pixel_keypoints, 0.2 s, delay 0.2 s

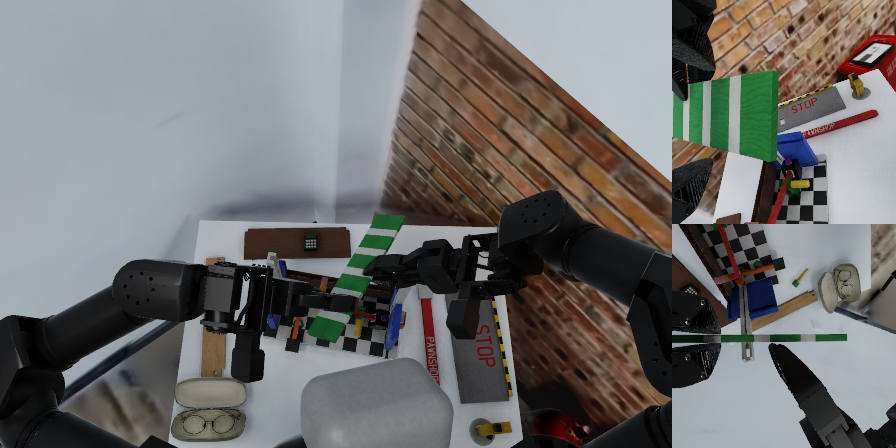R 62 91 910, -81 14 57, -51 -65 -56, 8. L 8 134 898, 68 14 72, -72 -5 69, 85. Camera 1248, 2 -41 -91

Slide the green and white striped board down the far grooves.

R603558512549571517545559527 L423608482452605489498613489
